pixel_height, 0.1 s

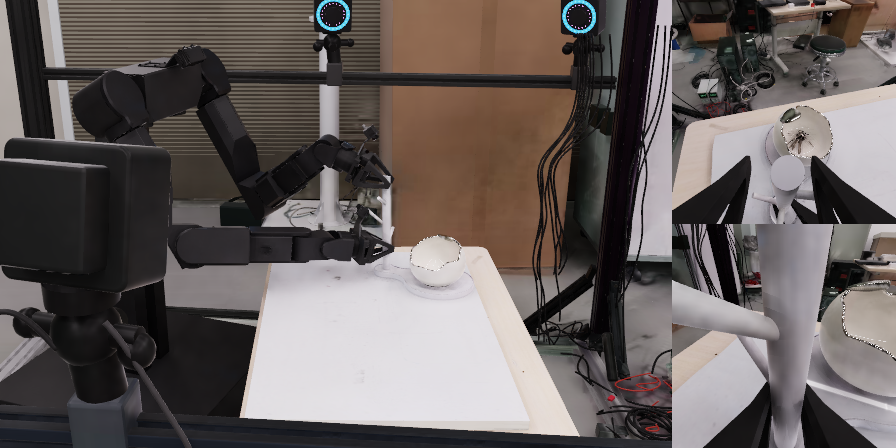R 130 729 1828, 93 17 32, 33 -2 -94, 20. L 124 558 1831, 88 42 -23, -26 -1 -97, 45. Camera 819, 0 34 94, 100 0 0

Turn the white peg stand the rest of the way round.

R388247091499499500480 L387182261499505500501
